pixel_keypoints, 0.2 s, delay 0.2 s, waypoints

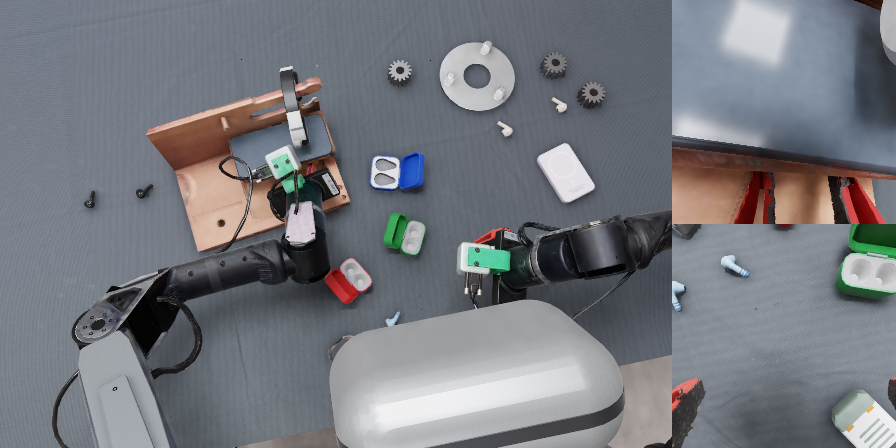R 212 84 929, -46 21 87, 12 -95 29, 98. L -55 -91 1041, -5 -59 80, 90 -38 -22, 27. Camera 1024, 0 -25 -97

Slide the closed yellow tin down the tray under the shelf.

R696563499637641498641524500 L471491480481422482459437481
